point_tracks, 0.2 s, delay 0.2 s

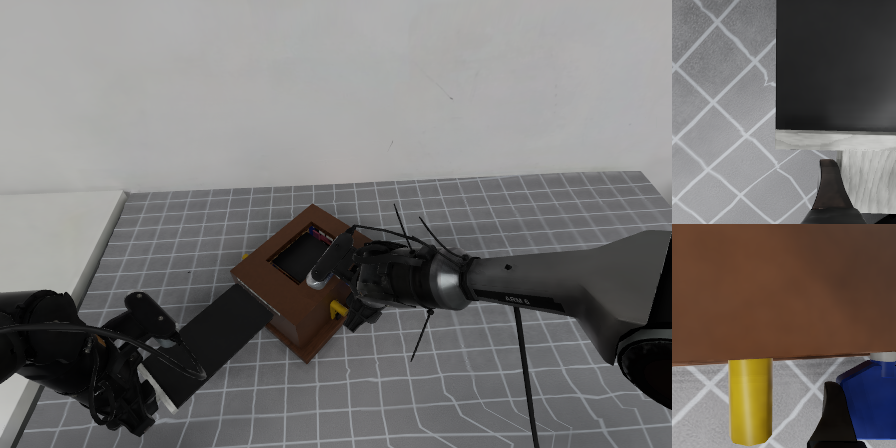R 61 114 620, 3 28 96, 61 -76 21, 39. L -251 222 476, 5 65 76, 74 49 -46, 34. Camera 597, -3 -66 -75
0: (378.6, 283.2, 0.505)
1: (362.1, 307.2, 0.614)
2: (383.2, 278.5, 0.627)
10: (86.7, 364.8, 0.385)
11: (149.7, 413.9, 0.464)
12: (128.4, 384.5, 0.488)

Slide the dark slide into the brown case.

0: (378.4, 283.2, 0.505)
1: (369.1, 297.6, 0.618)
2: (376.3, 287.9, 0.622)
10: (92.3, 360.3, 0.388)
11: (147.0, 400.4, 0.475)
12: (139.0, 389.5, 0.484)
